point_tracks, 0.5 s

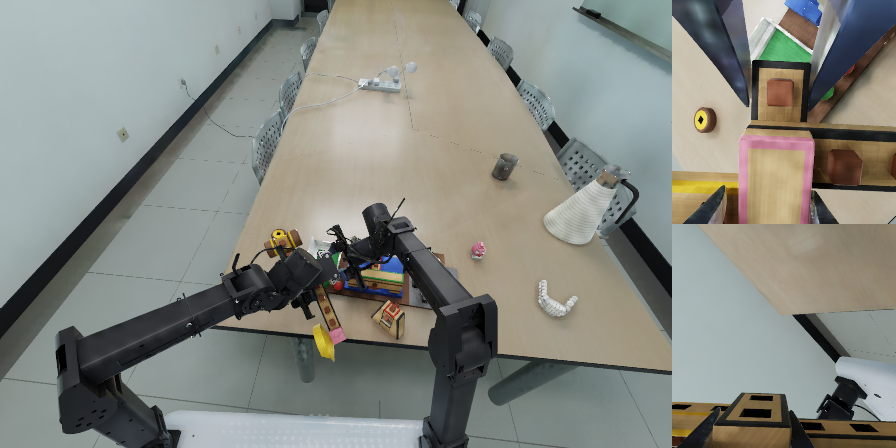R -30 112 754, -83 39 40, 40 91 -7, 31. L -80 127 713, 16 0 99, 40 91 -6, 40. Camera 820, 2 -67 -74
0: (364.7, 251.0, 0.706)
1: (320.2, 258.5, 0.756)
2: (328.1, 276.9, 0.752)
10: (287.2, 286.9, 0.595)
11: (308.0, 287.9, 0.712)
12: (298.2, 264.8, 0.715)

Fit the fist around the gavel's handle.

0: (363.2, 251.5, 0.700)
1: (321.2, 265.1, 0.749)
2: (324.5, 272.3, 0.748)
10: (275.9, 295.2, 0.521)
11: (301.6, 296.0, 0.638)
12: (291.3, 267.4, 0.641)
